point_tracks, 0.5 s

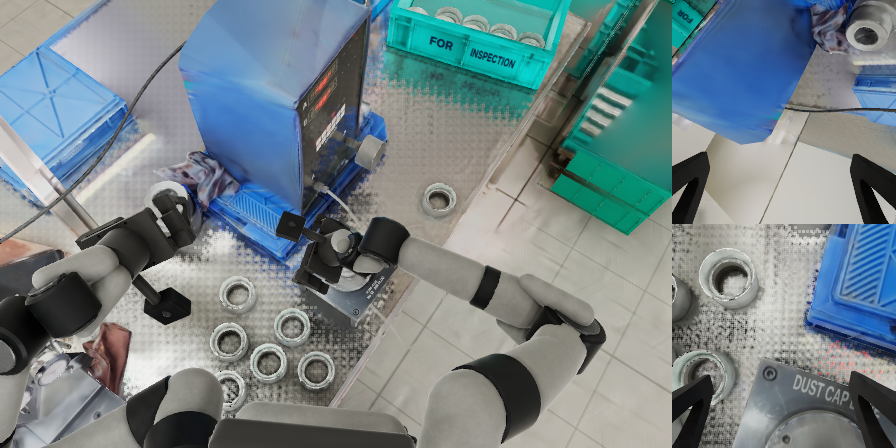R -57 66 1056, -55 22 81, 29 -85 43, 88. L -239 -8 747, 9 -42 90, -88 38 27, 89. Camera 1115, 1 -44 -90
0: (341.2, 247.0, 0.960)
1: (296.2, 285.2, 1.033)
2: (314.3, 234.2, 1.080)
10: (115.1, 262.1, 0.639)
11: (123.4, 233.7, 0.762)
12: (188.8, 202.0, 0.733)

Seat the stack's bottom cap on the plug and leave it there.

0: (376.7, 216.2, 0.957)
1: (327.7, 253.0, 1.034)
2: (349.1, 204.0, 1.079)
